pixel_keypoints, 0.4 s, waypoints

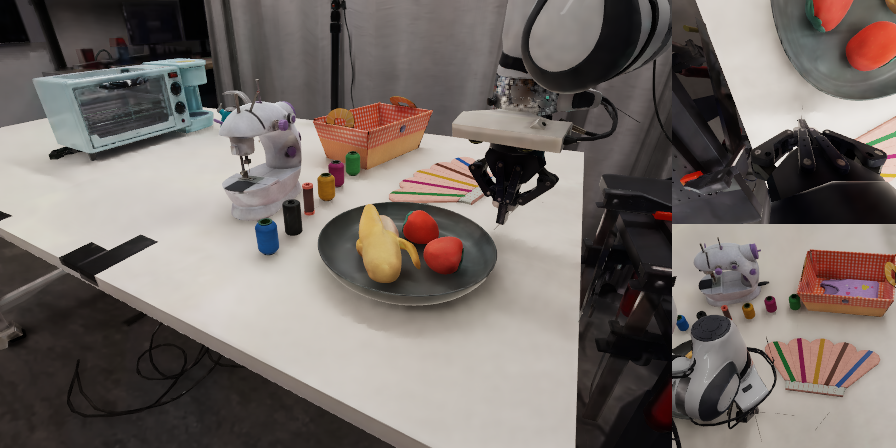R 270 -13 603, 5 87 50, -75 -30 59, 1. Camera 320, -3 -87 -49

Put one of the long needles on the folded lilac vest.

R687356468675472472665467468
